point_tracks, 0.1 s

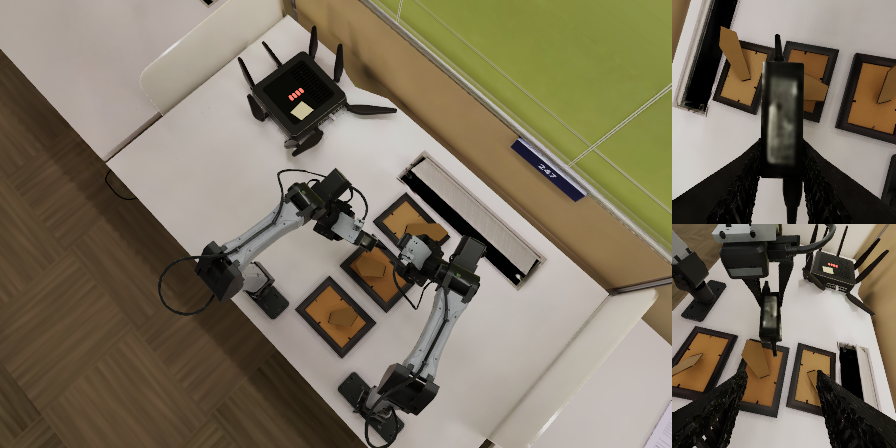R 167 70 1186, -58 -31 75, 57 -82 10, 73. L 30 16 1258, 48 36 80, -51 85 -8, 39. Camera 1384, 0 -26 -97
0: (437.3, 270.2, 1.096)
1: (391.9, 267.0, 1.182)
2: (412.3, 236.8, 1.191)
10: (324.9, 212.7, 1.162)
11: (341.5, 239.4, 1.256)
12: (352.8, 220.5, 1.261)

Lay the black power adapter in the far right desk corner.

0: (431.0, 262.8, 1.109)
1: (384.5, 260.2, 1.187)
2: (401.2, 228.0, 1.188)
10: (327.1, 208.8, 1.147)
11: (350.4, 227.1, 1.241)
12: (354.0, 220.5, 1.241)
